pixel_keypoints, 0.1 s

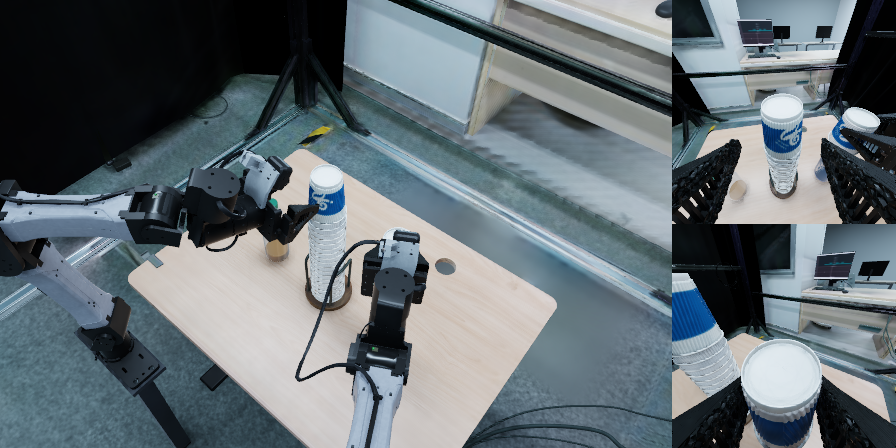R 108 46 924, 18 -64 75, 98 14 -11, 60. L -65 -49 906, 75 -30 60, 63 60 -49, 85. Camera 1026, 1 -64 -77

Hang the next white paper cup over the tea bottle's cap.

R551629524538547519579556520 L420480520495475517461427515
